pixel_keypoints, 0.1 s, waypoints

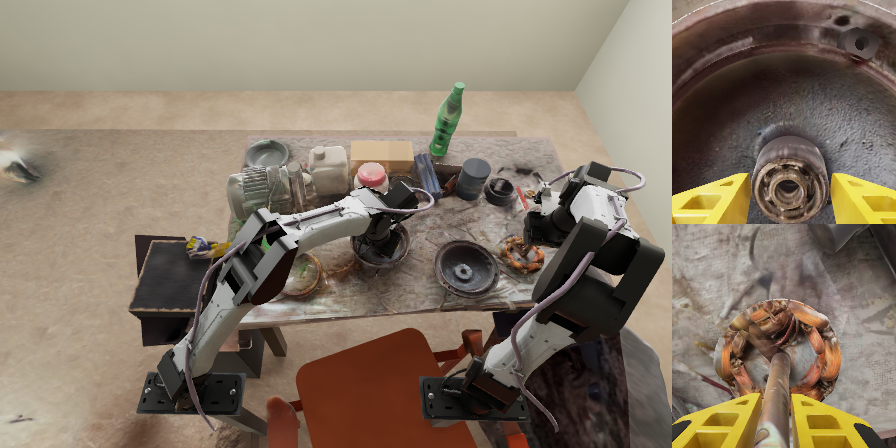R 467 37 857, 6 34 94, 98 14 -11, 14. L 111 50 932, 16 29 94, 86 42 -28, 39. Camera 835, -1 -56 -83

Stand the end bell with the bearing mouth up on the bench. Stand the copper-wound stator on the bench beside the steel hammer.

R720501523690527517699529520 L541509501547532506540527494
